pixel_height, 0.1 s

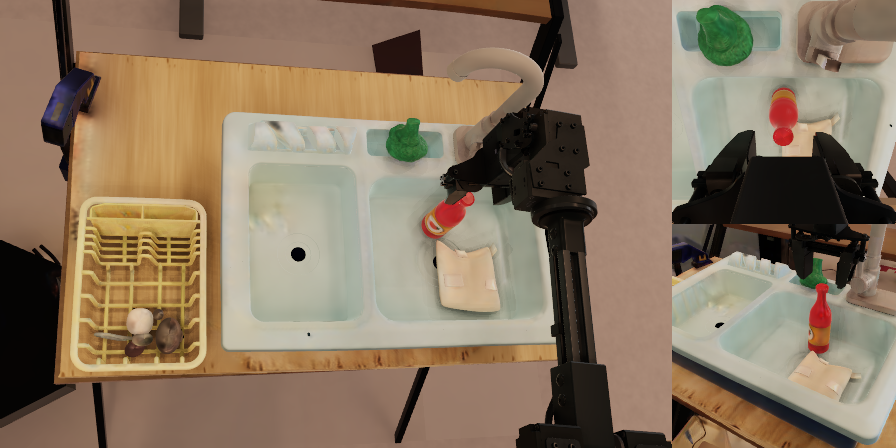R 293 627 237, 1 100 0, 100 -1 5, 44. Camera 780, 21 93 29, 98 -22 0

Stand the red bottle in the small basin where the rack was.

R469199134499499501501
